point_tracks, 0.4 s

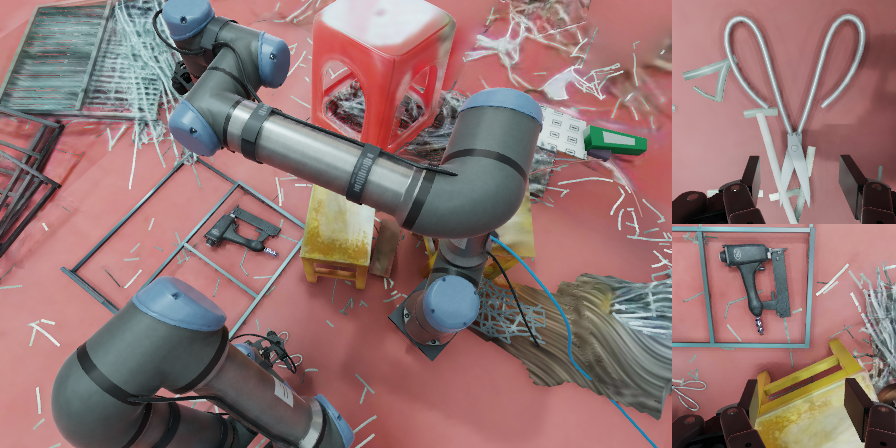R -224 -198 816, 0 40 92, 54 -77 33, 60. L -223 427 1065, 0 39 92, 56 76 -33, 55. Camera 1208, 0 -40 -92
0: (224.7, 101.8, 0.705)
1: (228.7, 151.0, 0.802)
2: (250.5, 127.0, 0.829)
10: (254.1, 363.4, 0.955)
11: (268.8, 375.8, 1.053)
12: (256.6, 353.7, 1.077)

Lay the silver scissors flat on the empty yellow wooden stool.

0: (224.9, 101.2, 0.704)
1: (228.7, 150.5, 0.801)
2: (250.6, 126.4, 0.828)
10: (255.6, 363.8, 0.974)
11: (269.9, 375.7, 1.072)
12: (258.0, 354.2, 1.096)
